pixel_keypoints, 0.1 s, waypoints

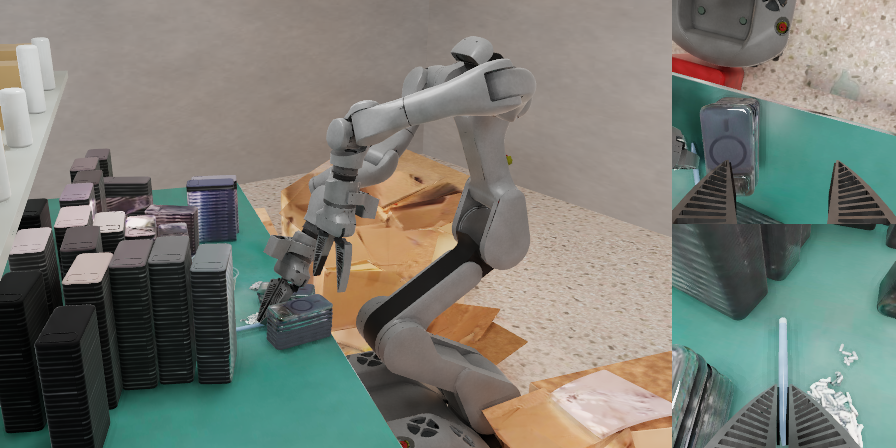R -182 238 1766, -49 87 -4, -56 -28 78, 7. L -15 126 1615, -15 96 25, 54 29 -79, 96. Camera 855, 0 -94 -34

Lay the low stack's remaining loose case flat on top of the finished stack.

R451579500430643501427638498 L501506500508595499480567502
